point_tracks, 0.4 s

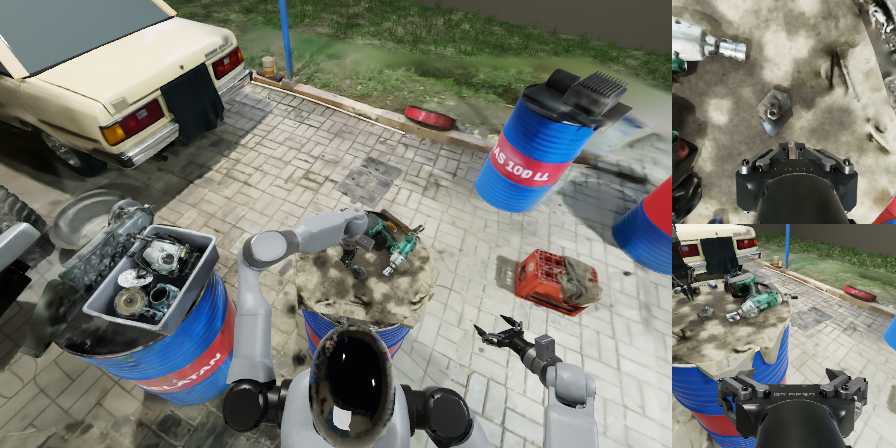R 510 323 1043, -24 -27 93, 95 -25 18, 102. L 49 176 1278, -1 61 79, -54 66 -52, 9. Camera 1173, 1 -62 -79
0: (514.6, 341.5, 0.931)
1: (471.1, 325.1, 1.032)
2: (502.2, 314.0, 1.054)
10: (349.1, 250.7, 1.183)
11: (346.0, 269.0, 1.270)
12: (349.6, 263.9, 1.285)

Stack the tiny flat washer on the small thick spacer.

10: (357.4, 250.6, 1.182)
11: (354.1, 268.6, 1.270)
12: (357.1, 264.2, 1.283)
